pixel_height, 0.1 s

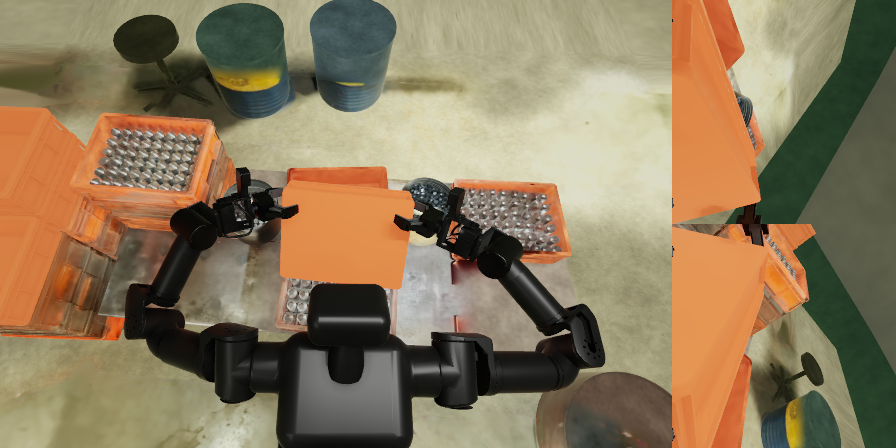R 194 928 455, -76 28 58, 64 46 62, 107. L -126 928 490, 87 27 41, 49 -46 -74, 107. Camera 1315, 0 92 40, 100 0 0

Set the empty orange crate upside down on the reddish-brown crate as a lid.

R398215371486499504500 L297206370485502500500
